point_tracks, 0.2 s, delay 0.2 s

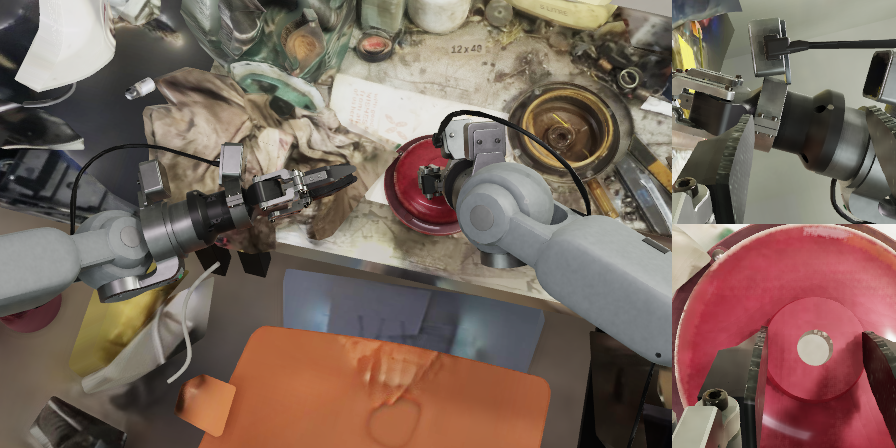R 147 -73 1134, -7 -17 98, 99 -13 5, 40. L 14 -58 979, 96 -28 1, -4 -17 -98, 45. Camera 1098, 0 -34 -94
0: (461.0, 180.8, 1.016)
1: (420.9, 173.6, 1.133)
2: (463.5, 168.2, 1.135)
10: (251.2, 203.6, 0.978)
11: (347.0, 169.2, 0.947)
12: (348.5, 181.7, 1.011)

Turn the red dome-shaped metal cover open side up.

0: (485.2, 175.1, 0.970)
1: (448.7, 163.3, 1.086)
2: (463.3, 162.1, 1.088)
10: (251.3, 203.9, 0.978)
11: (347.1, 169.5, 0.948)
12: (348.6, 181.9, 1.011)
